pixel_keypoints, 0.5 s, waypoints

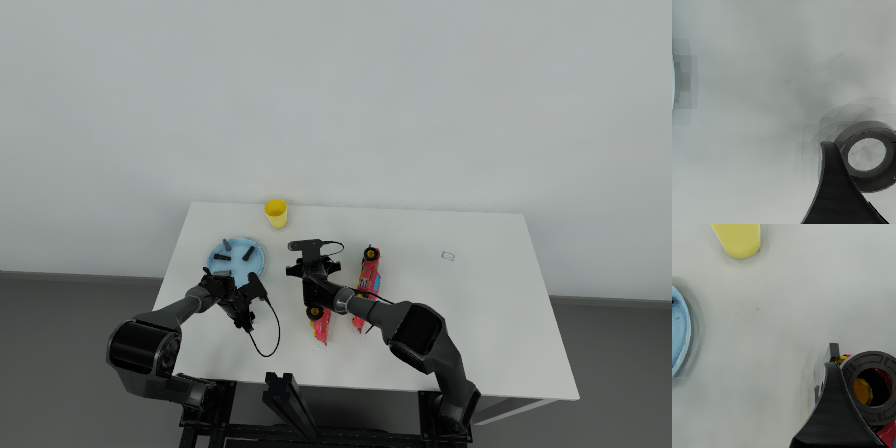R -64 103 1015, -5 -21 98, 99 -9 4, 37. L -258 266 1020, 7 54 84, 56 67 -48, 37. Camera 1023, -1 -57 -82

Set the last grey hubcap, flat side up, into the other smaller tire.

R477580507469560506485558506 L397616500414648503407628497
